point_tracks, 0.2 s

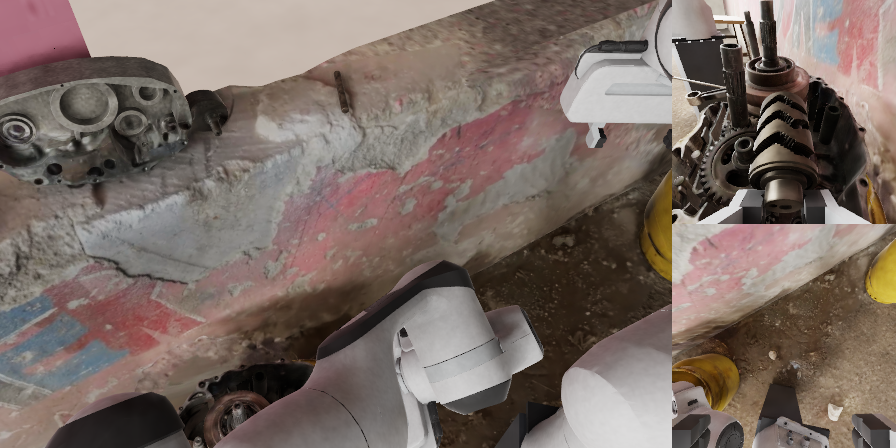R 350 -100 646, -1 62 78, 100 1 0, 78. L 25 263 828, -81 44 39, -15 -79 60, 20. Camera 965, 0 -63 -78
0: (687.9, 48.6, 0.553)
1: (594.1, 137.7, 0.646)
2: (677.6, 138.7, 0.647)
10: (422.5, 372.7, 0.782)
11: (350.6, 387.0, 0.840)
12: (354.9, 413.1, 0.816)

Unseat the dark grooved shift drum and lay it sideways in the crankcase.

0: (688.2, 48.5, 0.553)
1: (594.4, 137.6, 0.646)
2: (677.9, 138.6, 0.647)
10: (422.7, 373.2, 0.781)
11: (349.4, 379.6, 0.847)
12: (356.5, 422.1, 0.808)
